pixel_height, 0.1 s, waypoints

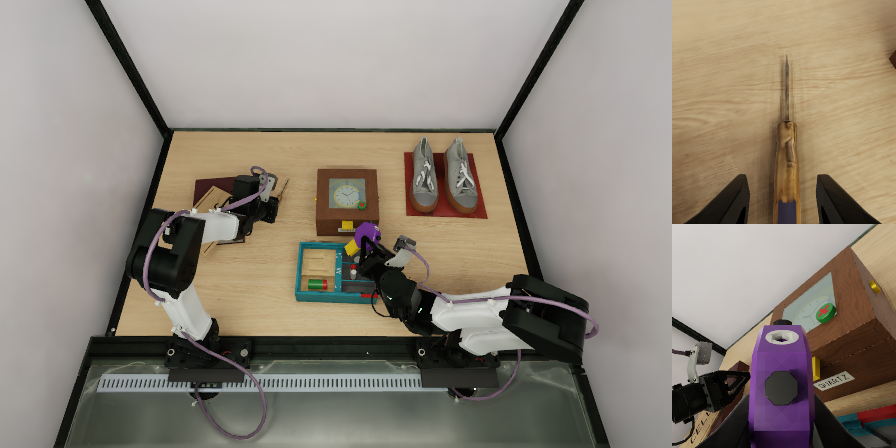R 88 804 415, -31 15 94, 69 72 11, 24. L -188 902 602, 23 67 71, 95 0 -31, 38. Camera 961, 1 86 50, 100 -1 0

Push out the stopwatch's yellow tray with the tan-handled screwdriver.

R366247150504481469476 L270201060500501500501
